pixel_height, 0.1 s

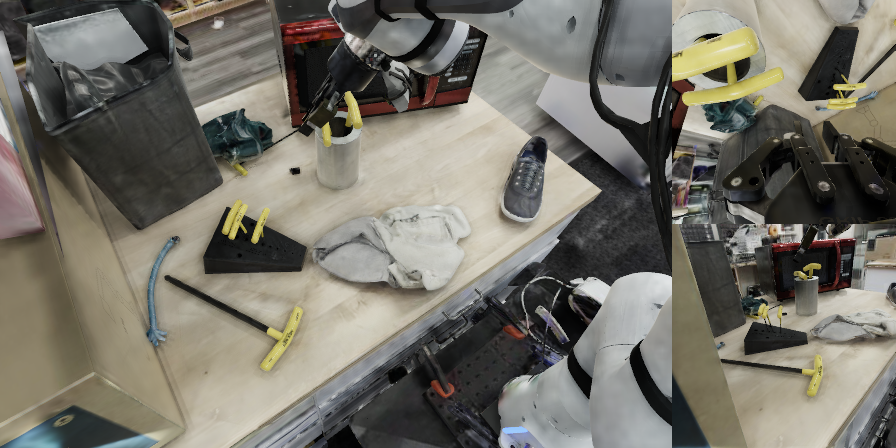R -51 522 571, -57 82 -9, -12 -19 -98, 31. Camera 760, 0 83 56, 100 0 0

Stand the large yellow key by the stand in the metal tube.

R298138234501507493499
